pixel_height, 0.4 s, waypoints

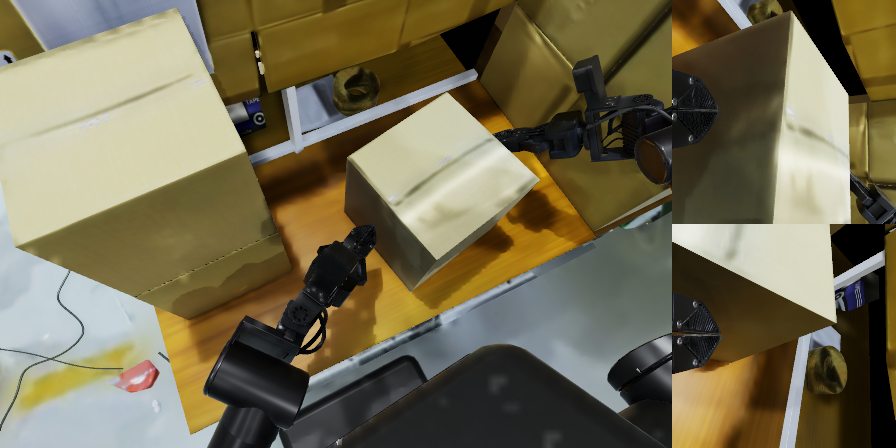R 325 697 460, -69 66 31, 59 26 77, 0. L 60 700 261, 50 43 75, 80 10 -59, 0. Camera 896, 0 93 37, 100 0 0

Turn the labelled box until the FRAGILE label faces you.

R492144195498500499500 L370232194500500501500
